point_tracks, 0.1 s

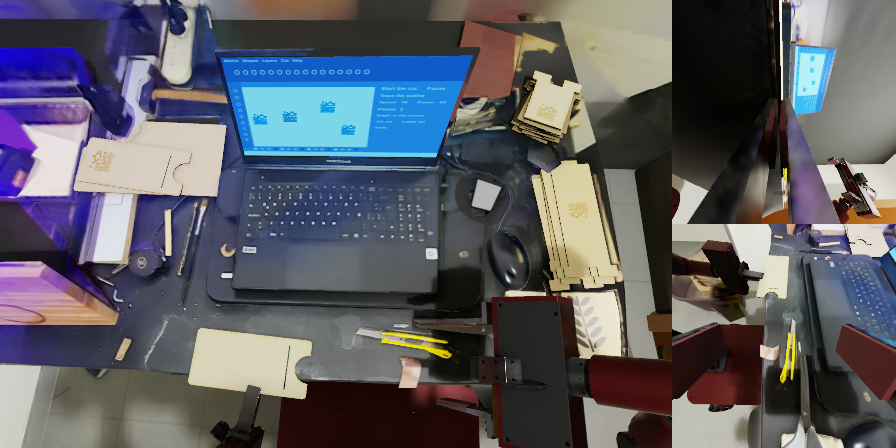R 148 179 502, -66 16 74, 6 -96 26, 91. L -144 297 674, 22 -94 25, -6 -27 -96, 3. Camera 717, -6 -27 -96
0: (547.1, 373.2, 0.414)
1: (450.3, 408.2, 0.488)
2: (448.5, 317.9, 0.516)
10: (234.1, 469.4, 0.643)
11: (251.8, 394.7, 0.663)
12: (255.2, 392.7, 0.684)

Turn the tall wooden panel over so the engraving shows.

0: (547.2, 373.2, 0.414)
1: (450.4, 408.4, 0.488)
2: (448.6, 317.6, 0.517)
10: (234.1, 469.4, 0.643)
11: (252.1, 394.6, 0.664)
12: (255.1, 392.8, 0.683)
